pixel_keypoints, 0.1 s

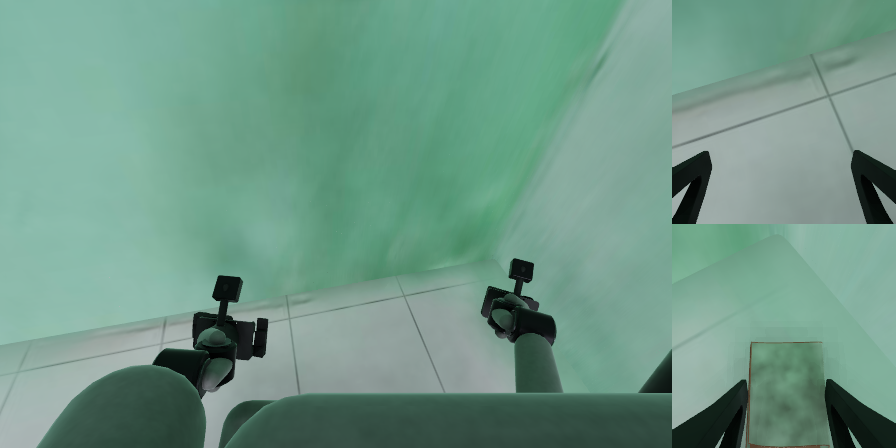R 398 186 801, 26 2 97, 93 25 -26, 48. L -190 205 670, 8 4 100, 99 8 -8, 89. Base. Camera 750, 0 -70 -71

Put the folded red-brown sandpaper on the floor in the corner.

R676632500651609498677620502 L381679500433655500381647500 B508496509
